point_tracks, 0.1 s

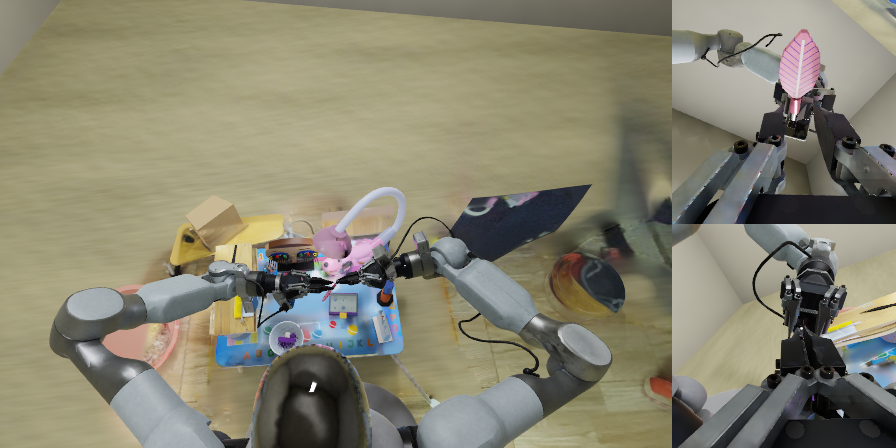R 8 151 1013, -97 23 1, -14 -61 78, 3. L -18 164 1025, 100 0 -9, 8 -51 86, 22. Camera 1288, -1 -47 -88
0: (383.6, 270.9, 1.012)
1: (339.8, 284.5, 1.004)
2: (338.6, 278.2, 1.022)
10: (285.1, 284.7, 1.036)
11: (330.1, 280.6, 1.043)
12: (328.6, 290.7, 1.007)

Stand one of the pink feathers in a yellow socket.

0: (383.6, 270.8, 1.012)
1: (339.8, 284.0, 1.005)
2: (338.7, 278.5, 1.021)
10: (288.3, 285.1, 1.034)
11: (333.4, 280.9, 1.040)
12: (331.9, 291.1, 1.004)
